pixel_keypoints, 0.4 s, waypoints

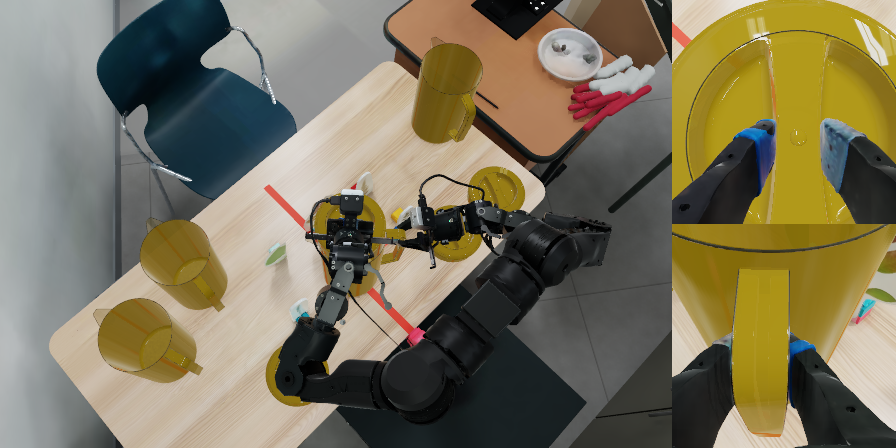R 122 32 1278, -90 23 36, -9 -93 36, 8. L 29 -1 1185, 4 -35 94, 100 6 -2, 20. Camera 1415, 0 -36 -93

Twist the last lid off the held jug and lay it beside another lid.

R608503499556527500554515497 L481593477473550477463555474
